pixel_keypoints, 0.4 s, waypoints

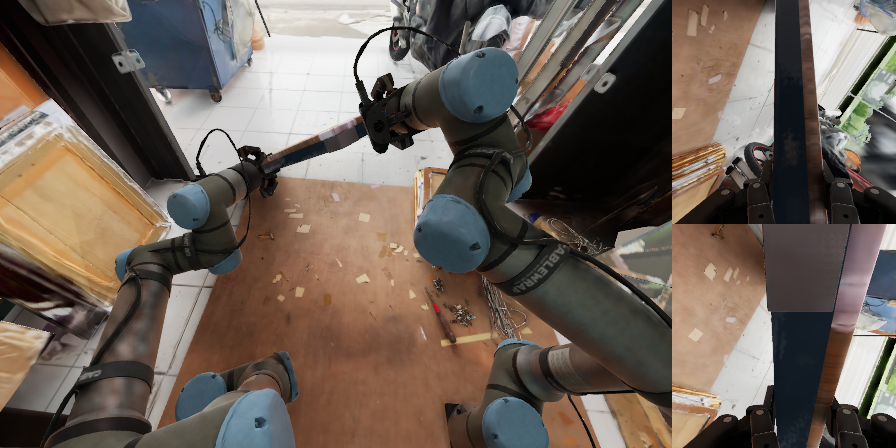R 91 -228 597, -26 -24 94, -40 -85 -33, 41. L -178 -167 765, 30 -46 84, -41 -85 -32, 42. Camera 954, 0 -63 -77

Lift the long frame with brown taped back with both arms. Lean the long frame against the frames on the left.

R575310512546332496542318517 L416432479434403490439413475
